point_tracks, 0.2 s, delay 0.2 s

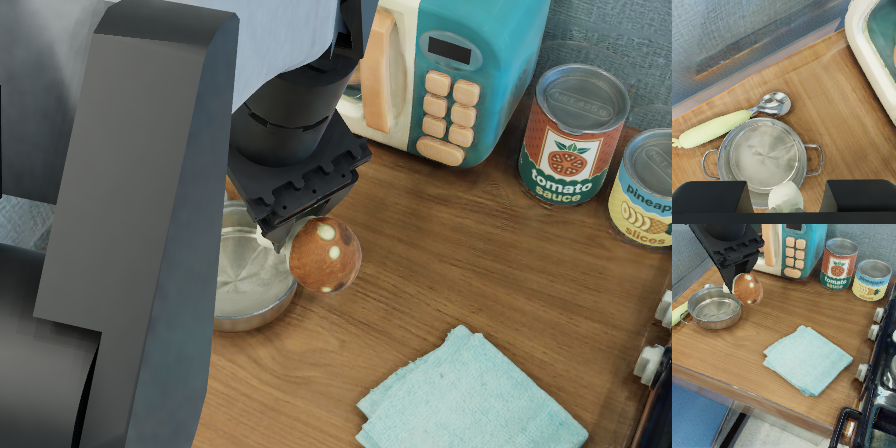R -31 6 671, -21 32 93, 82 -46 34, 13. Camera 624, 0 -59 -81
0: (325.0, 164.9, 0.560)
1: (265.6, 246.0, 0.665)
2: (309.1, 222.0, 0.676)

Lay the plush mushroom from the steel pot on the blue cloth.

0: (434.3, 242.9, 0.533)
1: (353.8, 313.7, 0.638)
2: (388.4, 291.3, 0.648)
